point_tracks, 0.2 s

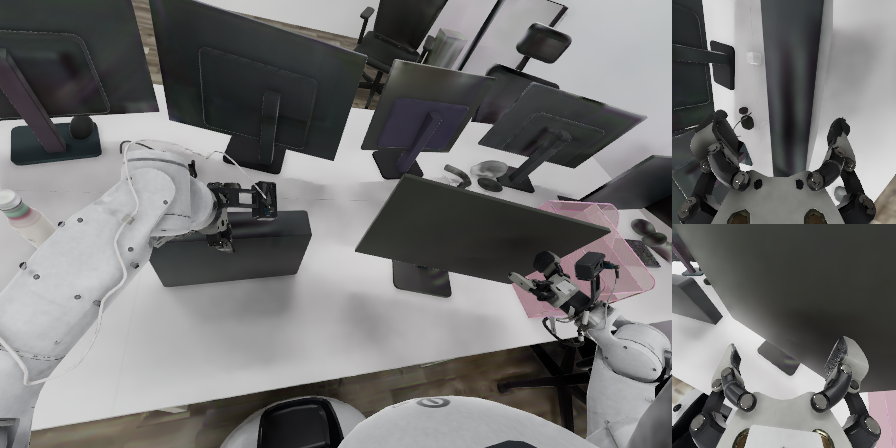R 454 94 695, -54 -63 55, 83 -30 47, 120. L -223 -9 613, 4 11 99, 9 99 -12, 120. Camera 807, 26 -54 -80
0: (572.2, 301.1, 0.629)
1: (506.9, 273.7, 0.663)
2: (537.2, 252.5, 0.728)
10: (203.8, 210.8, 0.494)
11: (233.3, 252.6, 0.605)
12: (230.4, 187.9, 0.621)

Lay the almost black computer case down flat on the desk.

10: (204.7, 215.8, 0.510)
11: (233.5, 255.6, 0.620)
12: (230.5, 192.5, 0.637)
